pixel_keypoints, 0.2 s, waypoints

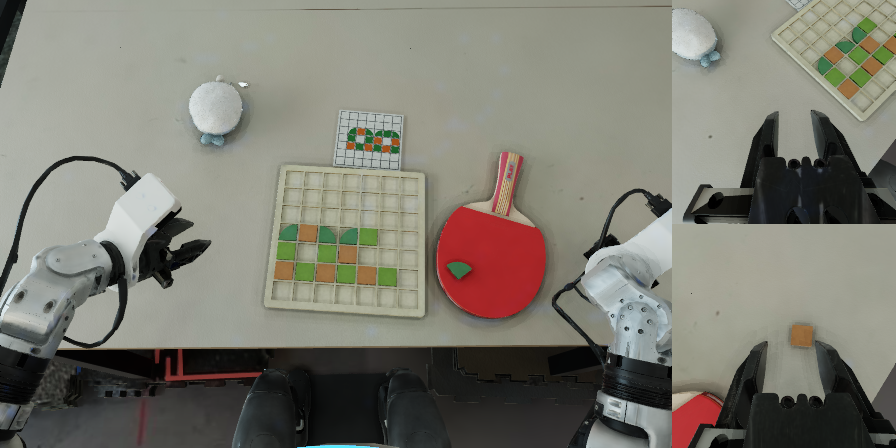R 391 46 669, 54 -12 83, 60 75 -28, 47. L -182 14 633, 52 -23 82, 71 64 -28, 33. Camera 678, 0 -38 -93

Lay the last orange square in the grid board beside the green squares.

R783577513775526509812589503 L277557500374539499346495501
